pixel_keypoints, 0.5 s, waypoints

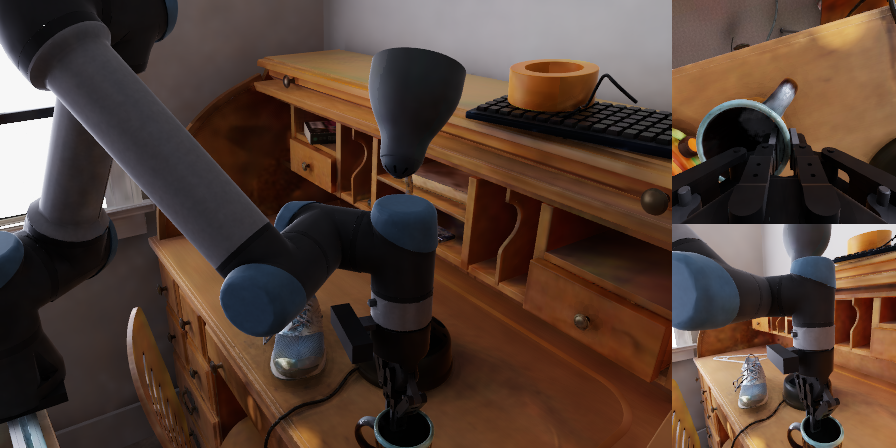R 81 255 751, 0 92 40, -28 -38 88, 9. Camera 622, 0 -91 -41

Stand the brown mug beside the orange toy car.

R564671499570806480552761517
